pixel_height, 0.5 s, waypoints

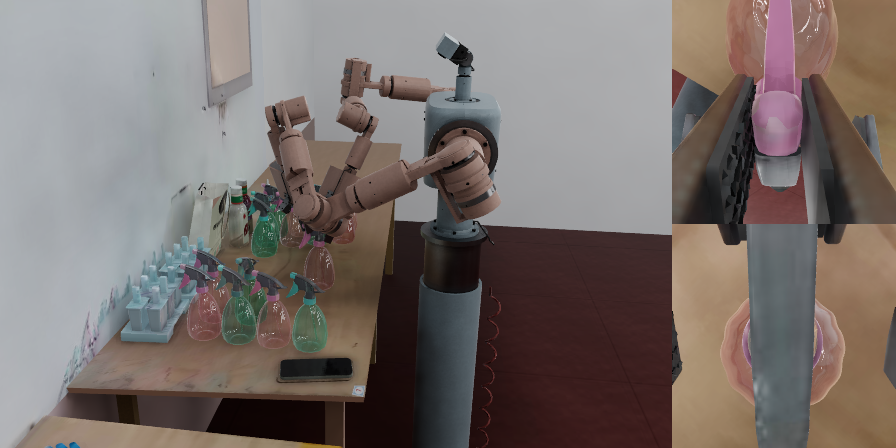R -42 649 1704, -42 87 -27, -53 0 85, 71. L -77 621 1681, 25 95 17, -54 0 84, 14. Camera 861, 0 34 94, 100 0 0

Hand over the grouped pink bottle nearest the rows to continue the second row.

R321234212500500500501 L286246218500500500490
